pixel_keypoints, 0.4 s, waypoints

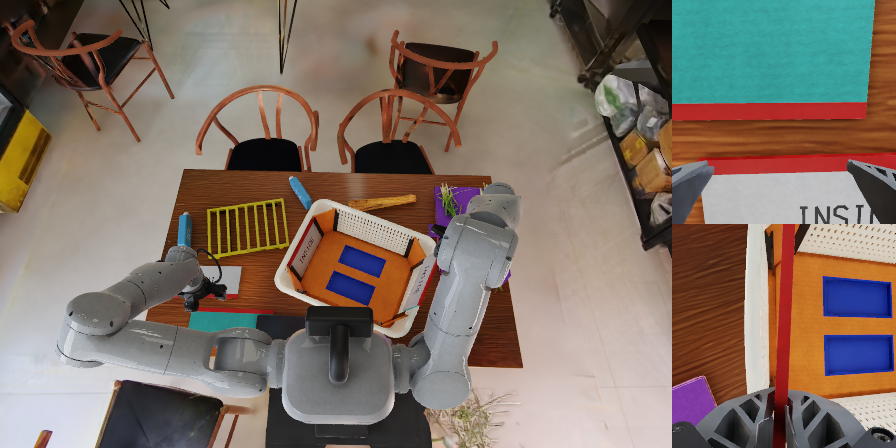R 294 87 1153, -36 53 77, -87 -50 -6, 6. L -401 231 1278, 2 46 89, -100 -4 4, 78. Camera 1305, -2 -47 -89

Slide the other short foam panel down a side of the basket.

R627510509605547507601542508 L362589501358608500391610500
